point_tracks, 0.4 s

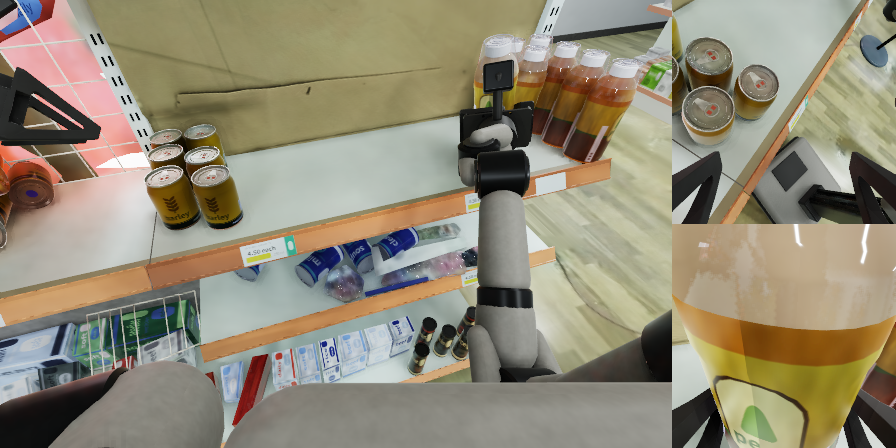R 297 -209 627, 30 -59 75, 93 -1 -38, 68. L -295 -106 384, 69 17 70, 69 12 -71, 83. Base. Camera 422, -2 -70 -71
0: (497.1, 138.7, 0.537)
1: (468.0, 116.3, 0.643)
2: (519.4, 110.2, 0.610)
10: (-82.7, 83.4, 0.299)
11: (88.1, 128.8, 0.347)
12: (75.0, 135.4, 0.420)
base: (0.000, 0.000, 0.000)

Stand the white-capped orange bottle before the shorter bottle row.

0: (522.8, 138.7, 0.545)
1: (498.9, 118.5, 0.650)
2: (540.5, 120.0, 0.625)
10: (-82.7, 83.6, 0.299)
11: (88.1, 128.8, 0.347)
12: (75.0, 135.4, 0.421)
